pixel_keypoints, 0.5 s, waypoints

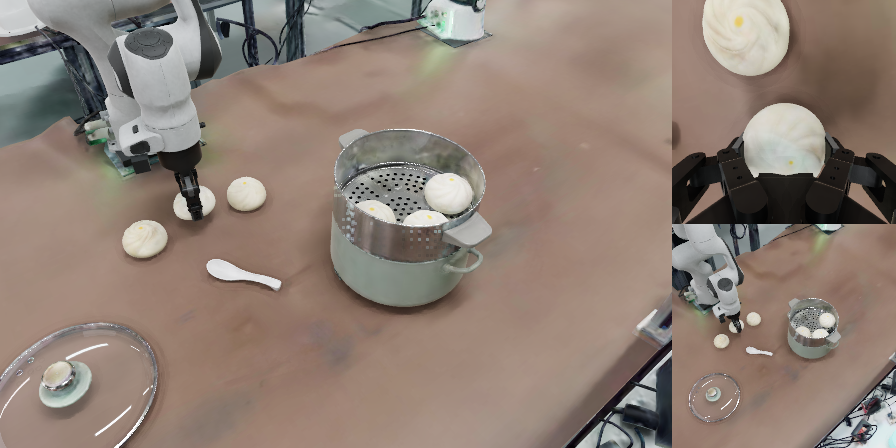R -278 -42 966, -1 69 72, -37 -67 64, 65. Camera 718, 1 -69 -72

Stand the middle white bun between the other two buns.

R348414513364497523359472499
